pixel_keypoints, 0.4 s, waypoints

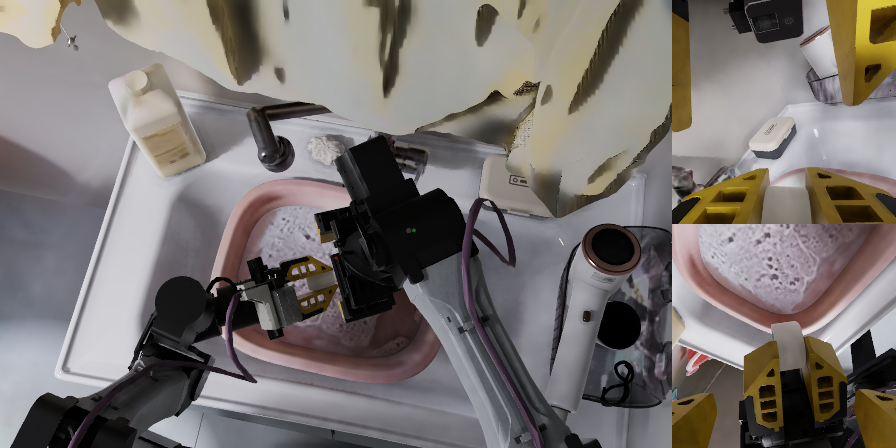R 2 54 864, -37 23 90, 28 95 -13, 71. L -13 70 909, 96 -28 10, 28 96 1, 18. Camera 1085, 0 -31 -95

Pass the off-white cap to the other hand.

R545536500491509500514624500 L397622501492594484487571516
